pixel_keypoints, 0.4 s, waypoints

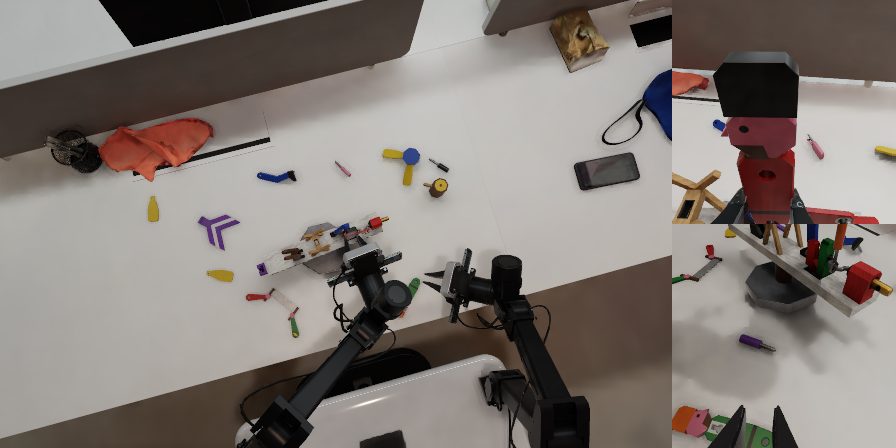R 219 129 1239, -87 -16 47, 26 -95 17, 16. L 36 35 1176, -35 -85 40, 93 -36 6, 24. Camera 1353, 0 -16 -99

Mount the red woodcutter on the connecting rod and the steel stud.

R643599500591591501594573500 L535590500519516500511520501
